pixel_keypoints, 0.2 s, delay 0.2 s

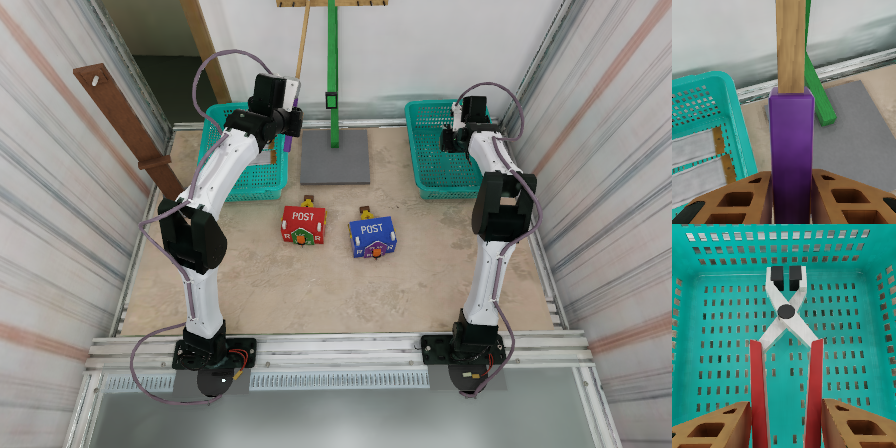R 355 -248 1113, 5 -15 99, 100 -2 -5, 33. L -115 -277 949, 20 -36 91, 97 23 -12, 16. Camera 950, -1 -49 -87

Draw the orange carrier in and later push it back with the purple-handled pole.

R623390555603392547617391550 L440348500459341501452339499
